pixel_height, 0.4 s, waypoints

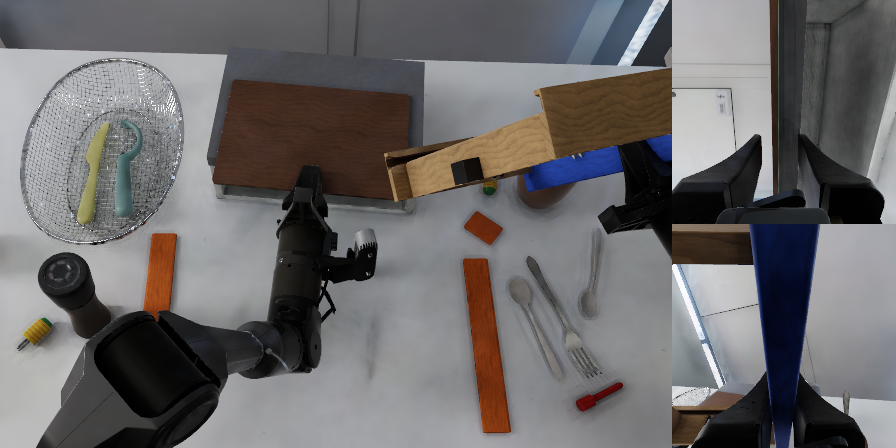R 302 536 394, -36 -9 93, 90 23 37, 12. L -11 756 477, 10 2 99, 0 100 -2, 31. Camera 861, 2 87 48, 100 -3 0

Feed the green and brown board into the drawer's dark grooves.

R637140325500500500488 L310184110501500500469
